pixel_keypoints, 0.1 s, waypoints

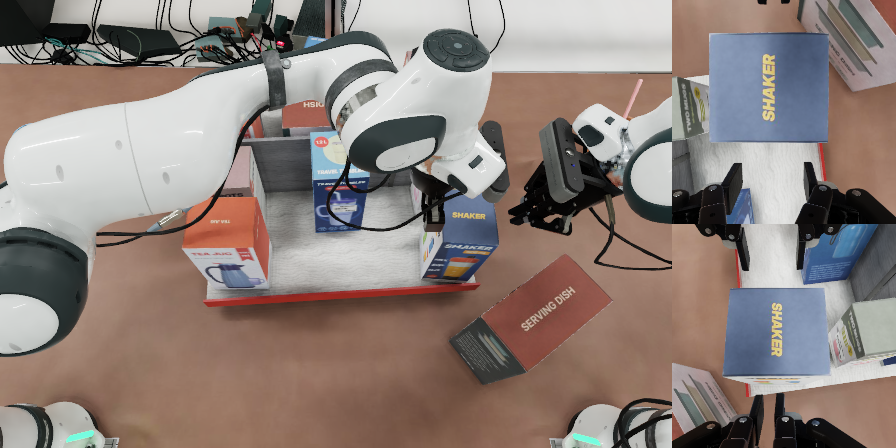R 319 -15 733, -42 37 83, 5 -90 43, 14. L 164 -23 740, 12 45 88, -5 89 -45, 55. Camera 926, 2 -44 -90

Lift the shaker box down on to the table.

R735439519677497517676475514 L599424503594506505592454501
